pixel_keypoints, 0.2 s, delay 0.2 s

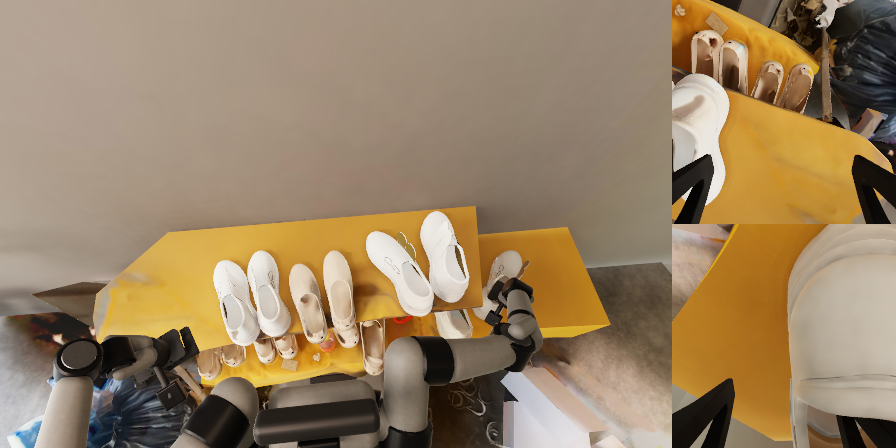R 594 266 1219, 41 35 84, -73 -44 53, 62. L -364 311 800, 3 47 88, -84 50 -23, 89. Camera 1313, -2 -47 -88

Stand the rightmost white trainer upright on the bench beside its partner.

R669608512675623520662612504 L315692500318725500363683500
